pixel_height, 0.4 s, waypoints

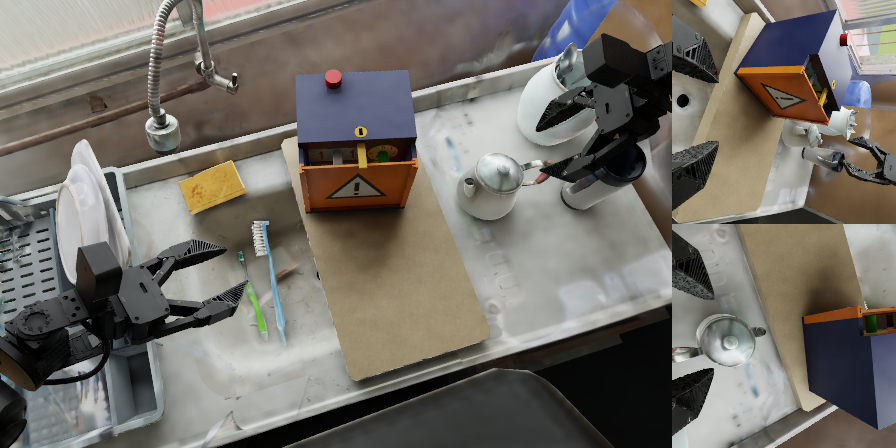R 315 673 370, -45 89 3, 6 0 100, 69. L -144 676 186, 74 48 48, 59 -10 -80, 59. Camera 874, 0 94 35, 100 0 0

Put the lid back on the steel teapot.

done
